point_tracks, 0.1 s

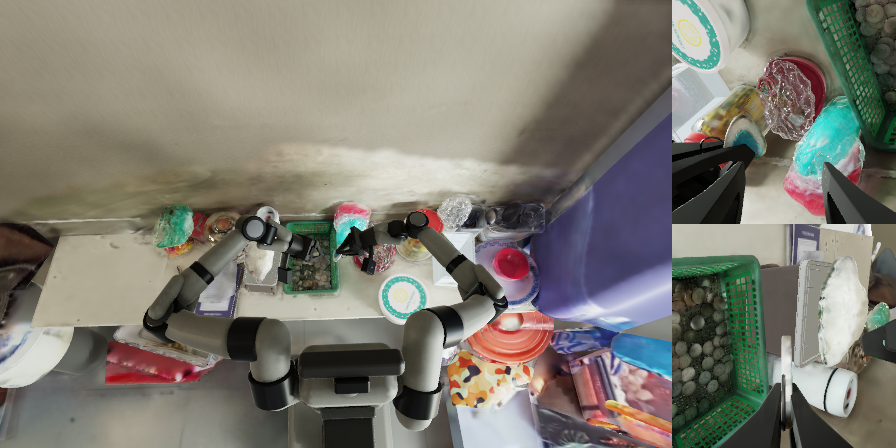R 12 86 1188, -81 40 44, -58 -39 -71, 4. L -65 88 1152, 55 30 78, -76 -19 62, 40. Camera 1350, 1 -47 -89
0: (372.6, 236.8, 1.135)
1: (342.1, 252.8, 1.196)
2: (337.7, 250.2, 1.179)
10: (288.8, 242.7, 1.059)
11: (307.4, 250.9, 1.171)
12: (322.0, 255.5, 1.133)

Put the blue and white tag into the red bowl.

0: (378.4, 234.9, 1.124)
1: (347.4, 250.4, 1.187)
2: (343.5, 248.1, 1.172)
10: (279.7, 242.4, 1.053)
11: (299.0, 251.7, 1.164)
12: (314.3, 254.5, 1.127)
